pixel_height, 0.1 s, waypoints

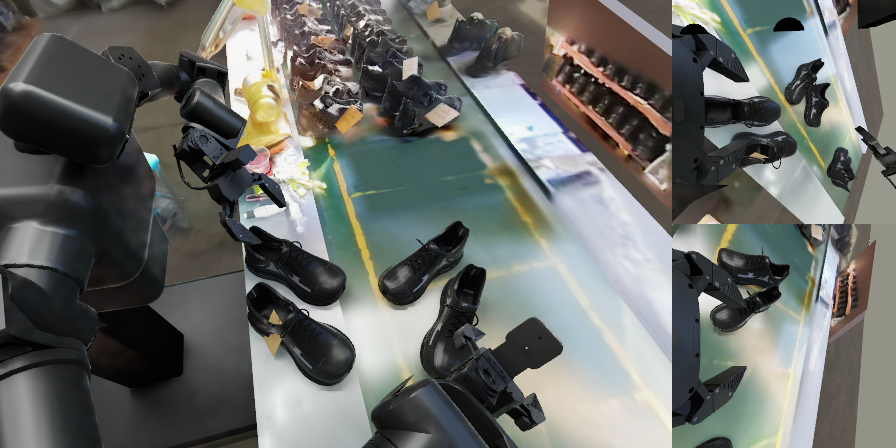R 295 631 140, 58 74 34, 51 0 -86, 107. L -142 657 447, 59 76 -27, -42 0 -91, 107. Camera 864, 0 82 57, 100 0 0

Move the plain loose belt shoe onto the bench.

done
